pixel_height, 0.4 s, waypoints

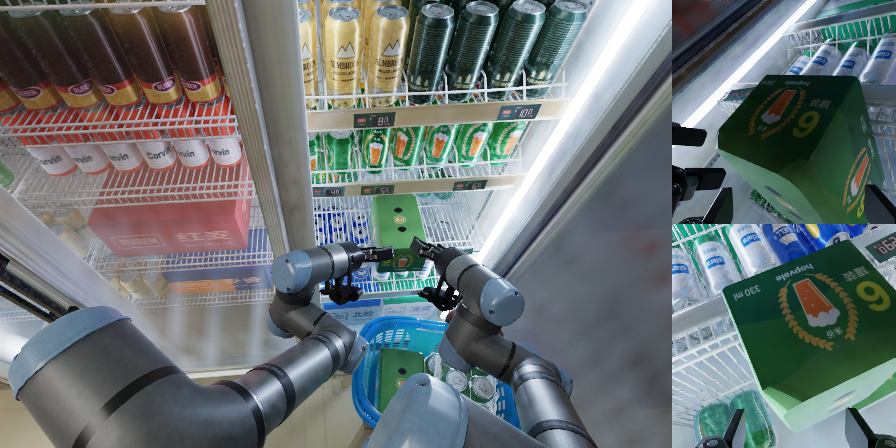R 237 763 505, -20 57 80, -91 -40 5, 69. L 108 762 487, 64 56 53, -76 53 36, 87. Camera 890, 0 80 60, 100 0 0

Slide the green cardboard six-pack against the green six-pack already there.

R424257110506497487501 L374256130498503502500
